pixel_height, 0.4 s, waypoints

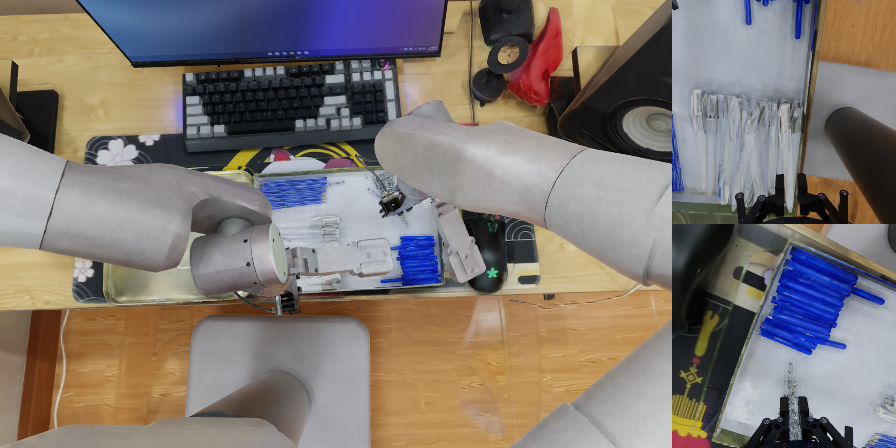R 104 722 201, 0 100 0, -90 0 -44, 9. L -70 698 75, 11 99 2, 16 0 -99, 13. Camera 768, -1 97 23, 100 1 0

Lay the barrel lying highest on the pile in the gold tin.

R403207046500500500499 L301284041498499511499
